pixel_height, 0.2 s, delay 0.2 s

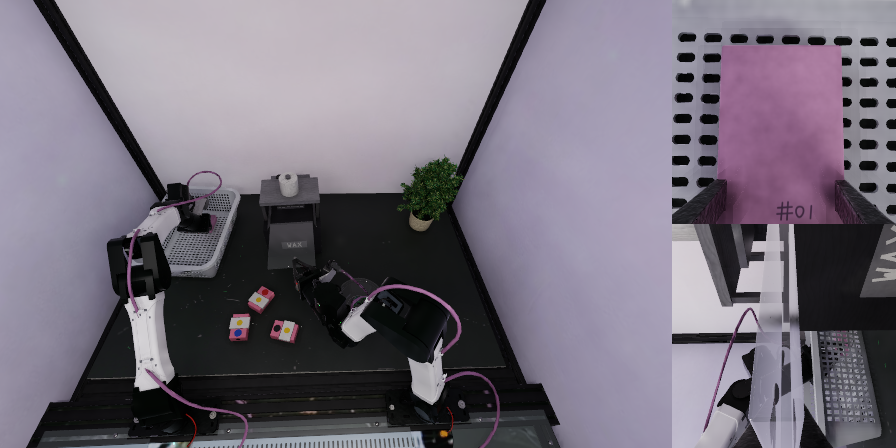R -97 698 451, -54 0 84, 0 100 0, 8. L -465 818 681, 1 87 49, 100 0 -2, 40. Camera 847, 2 76 65, 100 -2 0

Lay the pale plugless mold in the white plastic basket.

R297263148499500500492 L205225033505503499489
